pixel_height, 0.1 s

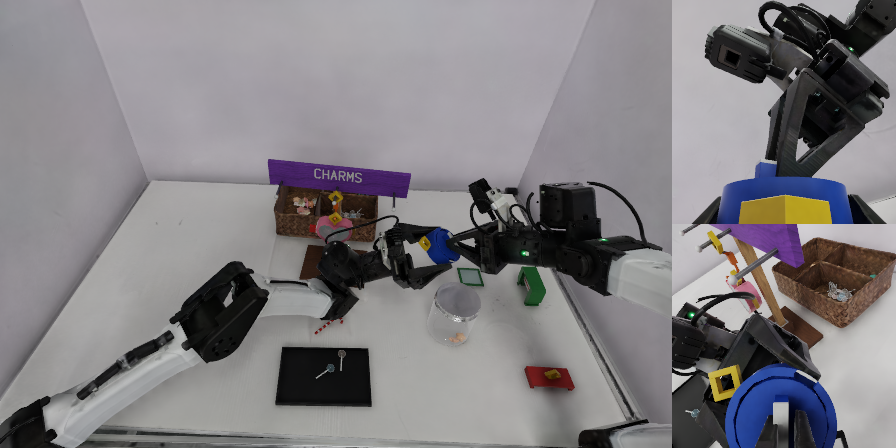R 221 474 484, -72 45 53, 67 26 70, 8. L 200 495 492, 88 -47 -7, 11 34 -93, 68. Camera 691, 1 67 75, 100 -2 0

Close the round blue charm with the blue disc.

R454240223516476492492 L439247199501501498487
